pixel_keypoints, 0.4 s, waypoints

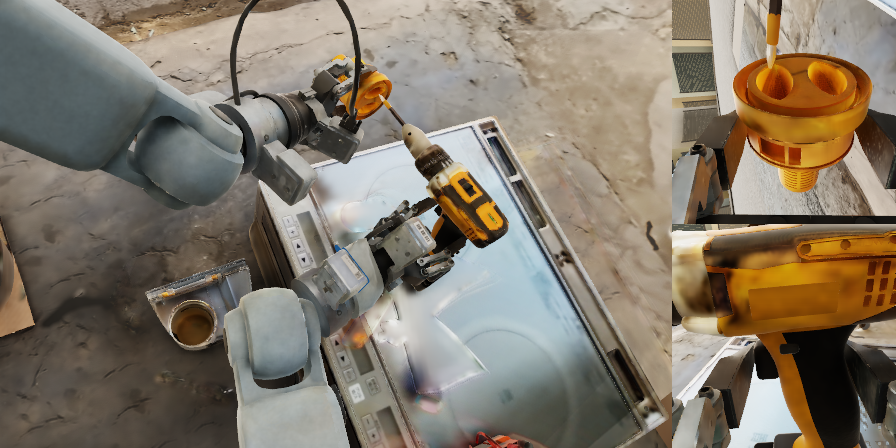R 161 -10 615, 79 -42 45, 56 80 -22, 57. L 36 -188 630, 59 -43 68, -38 60 71, 62. Camera 863, 20 -36 -91

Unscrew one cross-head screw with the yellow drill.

R554549501602458500635521502 L475336497522316475534281520
